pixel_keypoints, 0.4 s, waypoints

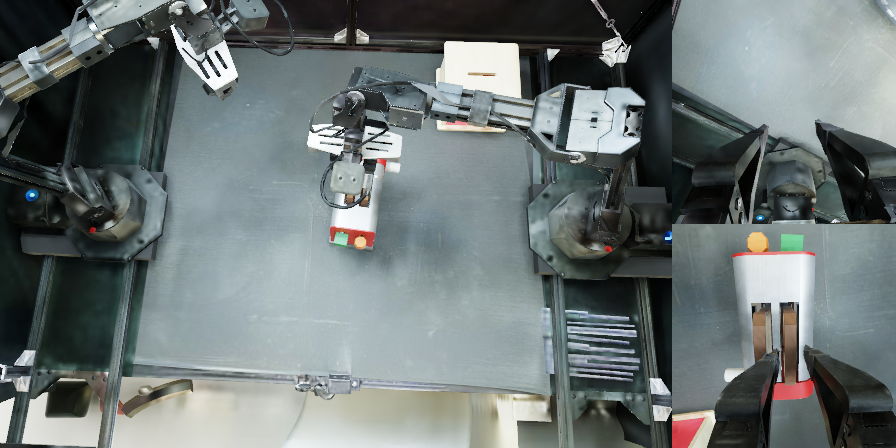R 30 -87 918, -2 51 86, -99 -14 6, 20. L -202 -240 872, 8 22 97, 53 81 -23, 41. Camera 1035, -1 -26 -97

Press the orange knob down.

R521335437528409445508404446 L358231500392313499373268501
